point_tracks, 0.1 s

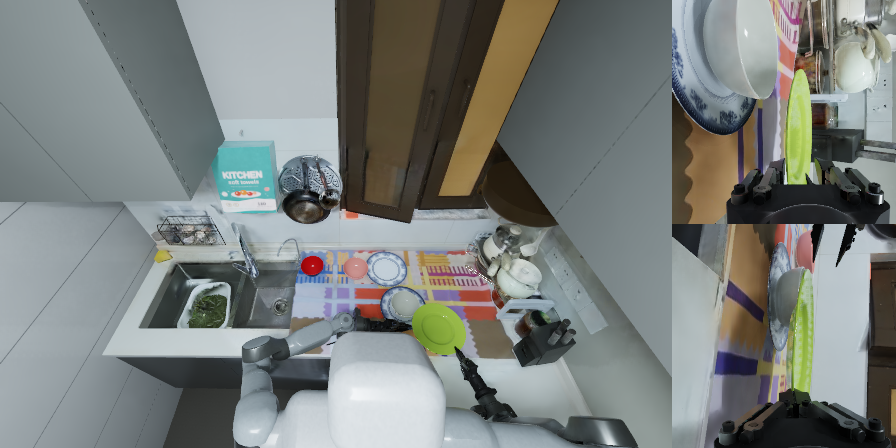R 498 517 1124, -21 -54 81, -12 -81 -57, 2. L 308 447 1162, 98 9 17, 19 -68 -71, 34. Camera 1272, -2 -68 -74
0: (473.6, 377.1, 1.026)
1: (455.2, 349.6, 1.130)
2: (455.9, 346.7, 1.117)
10: (381.0, 327.0, 1.141)
11: (410.0, 325.1, 1.143)
12: (405.2, 330.2, 1.181)

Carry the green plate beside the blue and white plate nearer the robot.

0: (474.4, 376.6, 1.024)
1: (456.1, 348.8, 1.127)
2: (456.7, 346.2, 1.116)
10: (380.4, 327.0, 1.144)
11: (409.2, 324.9, 1.146)
12: (404.4, 330.2, 1.185)
